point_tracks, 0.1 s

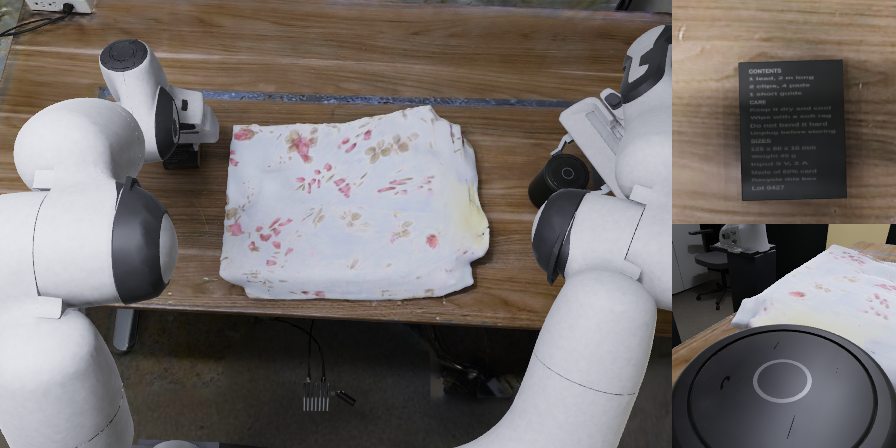R 429 -92 1100, -73 56 39, -48 -83 29, 76. L -315 -149 1150, -2 35 94, 100 -2 3, 76. Camera 1115, 1 -35 -93
0: (633.7, 132.7, 1.054)
1: (588.2, 194.9, 1.086)
2: (557.1, 152.4, 1.114)
10: (152.9, 112.1, 1.037)
11: (194.9, 144.7, 1.151)
12: (144.0, 145.5, 1.148)

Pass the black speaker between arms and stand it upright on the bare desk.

0: (624.8, 137.5, 1.084)
1: (583.0, 198.8, 1.116)
2: (552.2, 160.4, 1.144)
10: (155.1, 109.9, 1.052)
11: (197.7, 141.5, 1.166)
12: (146.3, 144.2, 1.163)
